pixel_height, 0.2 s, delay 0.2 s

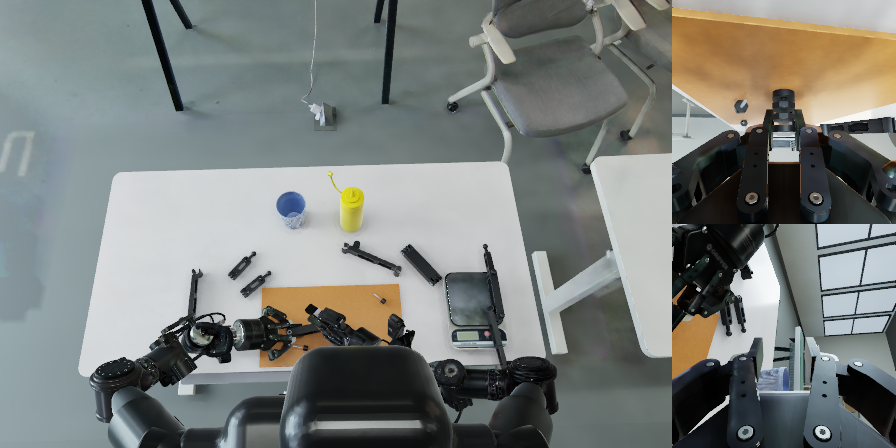R -62 1089 257, -80 20 57, -7 -97 24, 41. L -109 1244 250, 80 58 17, -20 -1 98, 22. Camera 1272, -1 91 41, 100 1 0

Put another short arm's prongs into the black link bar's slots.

R312314184500500500501 L297332028500500500511
